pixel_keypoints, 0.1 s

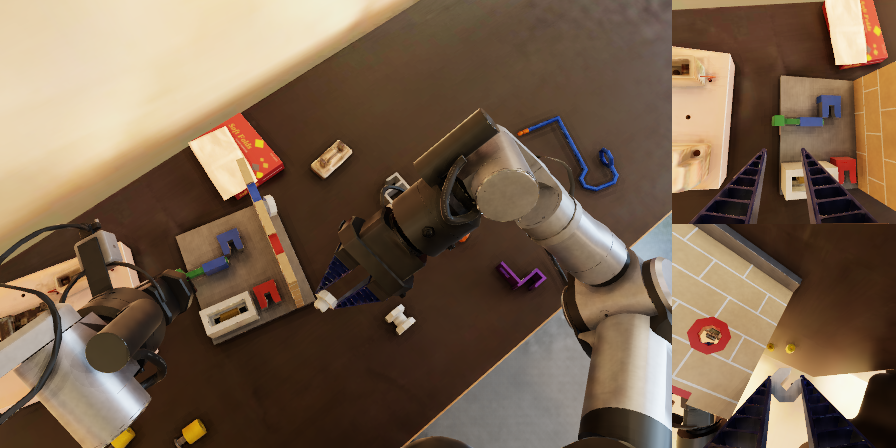R -10 100 690, -67 54 50, 69 70 17, 30. L -240 91 708, -6 -19 98, 89 -46 -4, 37. Camera 810, 0 -35 -94

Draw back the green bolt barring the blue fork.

R565606449496663460506670461 L277678433342590426312625450
